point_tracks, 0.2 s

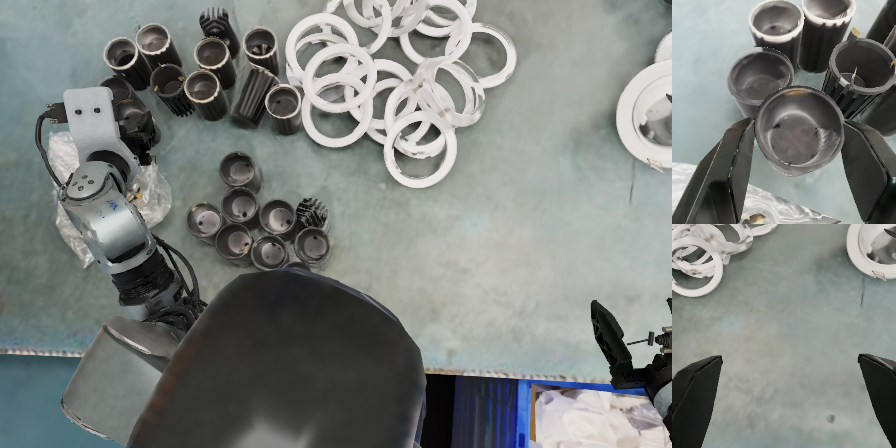R 305 87 534, -6 -65 76, 100 -1 7, 75. L -272 -138 691, -6 -68 73, 100 -8 1, 46. Camera 734, 0 -21 -98
0: (707.2, 419.8, 0.443)
1: (591.8, 310.5, 0.530)
2: (681.5, 308.7, 0.537)
10: (105.1, 175.4, 0.604)
11: (154.0, 117.3, 0.691)
12: (103.5, 121.0, 0.691)

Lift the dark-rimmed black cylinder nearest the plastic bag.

0: (707.3, 419.8, 0.443)
1: (592.3, 310.5, 0.530)
2: (681.1, 308.7, 0.537)
10: (94.0, 171.9, 0.579)
11: (147.1, 111.4, 0.664)
12: (107.3, 110.8, 0.664)
